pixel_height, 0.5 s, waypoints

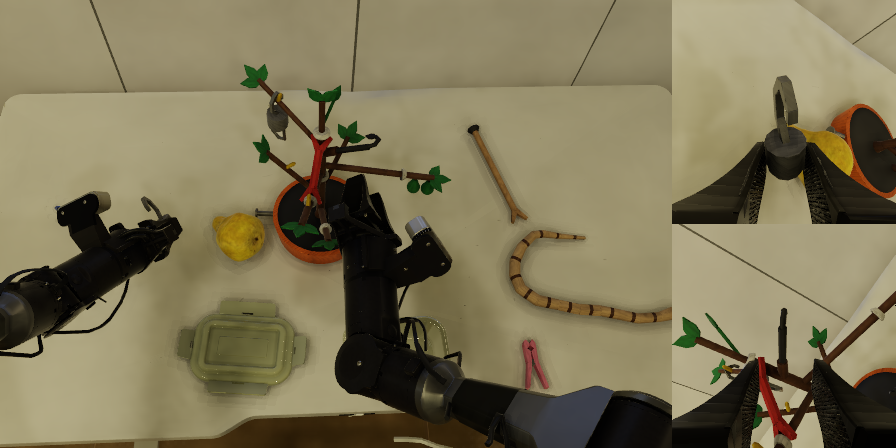R 52 627 404, -3 8 100, 51 86 -6, 35. L -217 762 428, 39 56 73, 81 -59 2, 24. Camera 855, 2 86 50, 100 -3 0

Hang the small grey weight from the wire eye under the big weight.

R365195228500500500499 L227159120560573525476
